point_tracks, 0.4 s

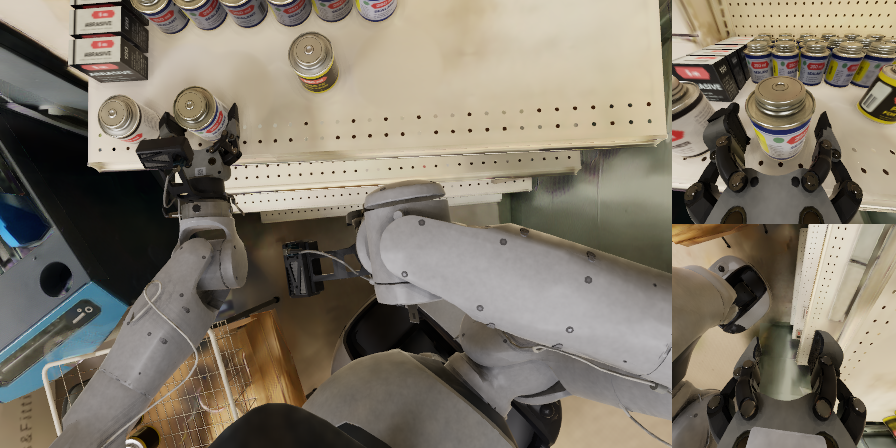R 48 29 646, -8 6 99, -17 -98 4, 67. L -212 -180 718, -8 -99 10, 99 -9 -13, 94. Camera 715, -13 -5 -99
0: (385.9, 243.0, 0.527)
1: (374.8, 274.2, 0.644)
2: (364.4, 214.3, 0.648)
10: (207.1, 185.1, 0.706)
11: (237.3, 106.6, 0.711)
12: (169.7, 115.6, 0.726)

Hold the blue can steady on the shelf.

0: (385.9, 242.8, 0.527)
1: (374.8, 274.3, 0.644)
2: (364.4, 214.0, 0.648)
10: (207.6, 185.0, 0.706)
11: (222.0, 108.7, 0.714)
12: (185.7, 113.5, 0.722)
